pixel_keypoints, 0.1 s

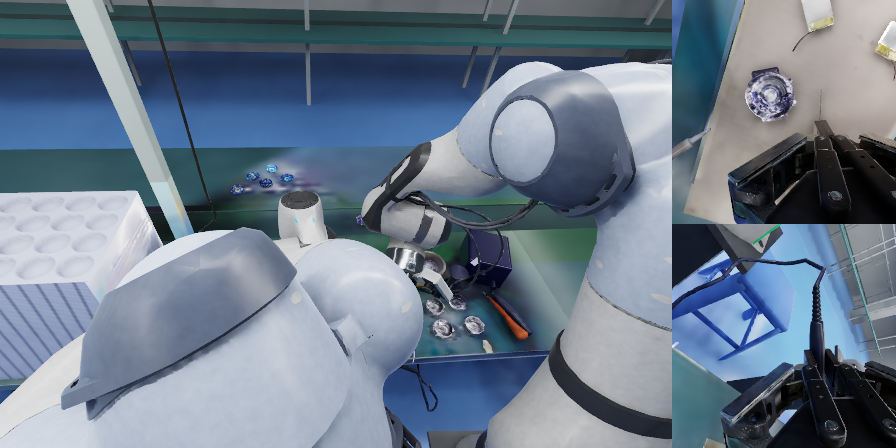R 97 265 663, -27 89 -36, -44 -44 -78, 16. L -80 197 830, -5 71 71, -49 -63 60, 1. Camera 742, 4 -71 -70

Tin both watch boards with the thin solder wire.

R560609500549695491546693509 L468573499468612496471619501
